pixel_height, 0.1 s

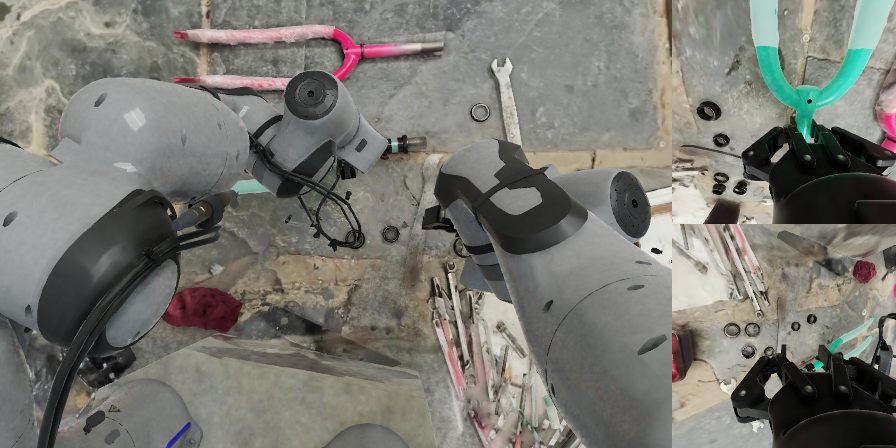R 98 836 48, -44 90 -1, -88 -43 18, 61. L -59 966 205, 9 100 0, -9 1 100, 27. Camera 993, -9 99 7, 100 9 0

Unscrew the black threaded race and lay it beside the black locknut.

R445230164498498502499 L349150015500501508473
